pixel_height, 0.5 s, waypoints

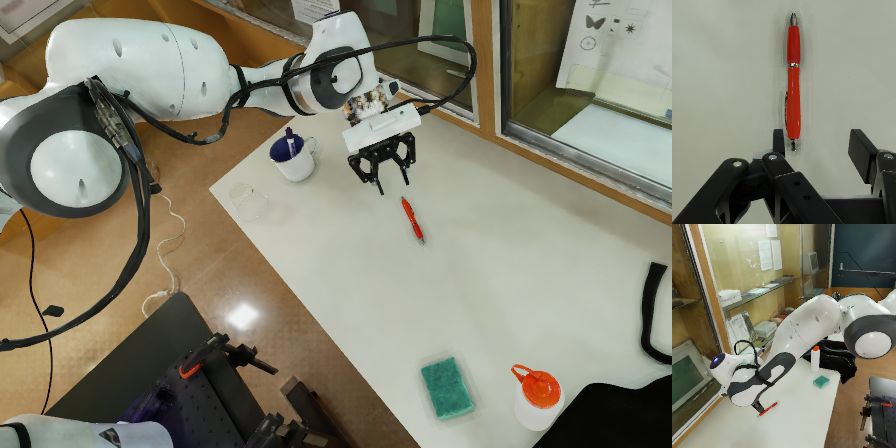R -98 640 541, 7 94 -33, -97 -2 -23, 52. Camera 714, -28 78 57, 94 33 0

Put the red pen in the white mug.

R398185079496500498500
